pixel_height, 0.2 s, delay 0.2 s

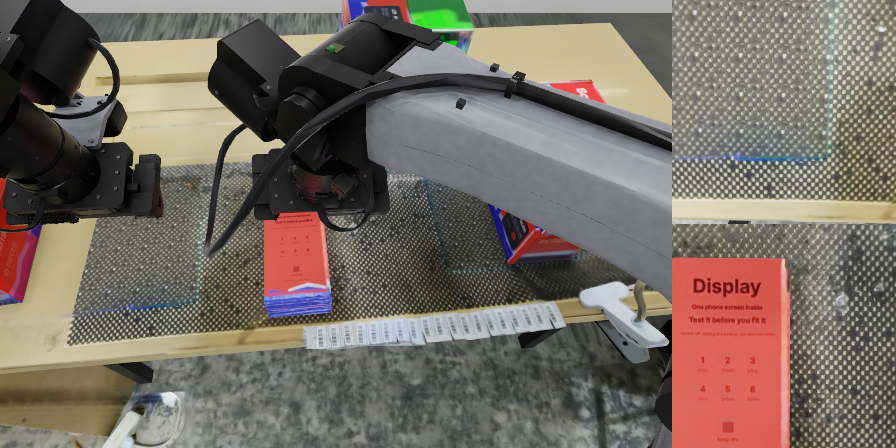R -12 391 284, -4 92 38, 100 1 7, 93. L -243 377 257, -3 97 25, 100 0 9, 93. Camera 555, 2 84 54, 100 -2 0

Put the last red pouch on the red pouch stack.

done
